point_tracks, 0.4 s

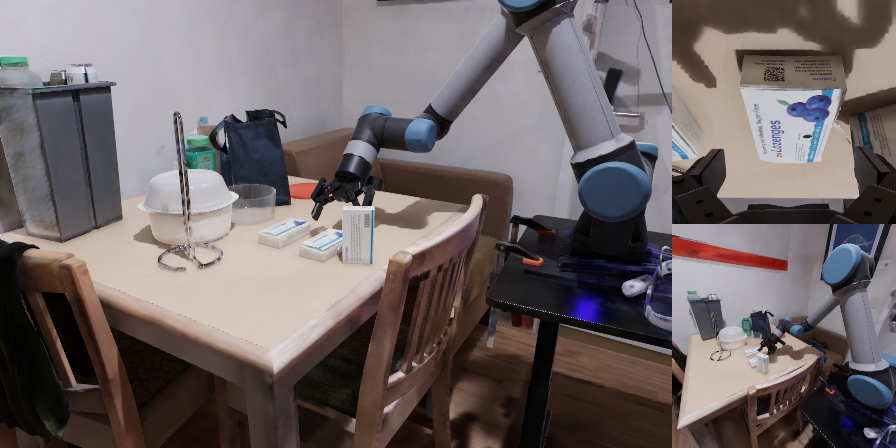R -8 -8 1156, -37 87 -32, 85 18 -49, 85. Camera 446, 0 -94 -34
0: (351.6, 175.6, 1.194)
1: (313.1, 216.4, 1.182)
2: (352.6, 224.7, 1.131)

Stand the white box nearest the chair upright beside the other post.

0: (352.0, 178.6, 1.198)
1: (313.5, 219.1, 1.186)
2: (352.2, 227.3, 1.133)
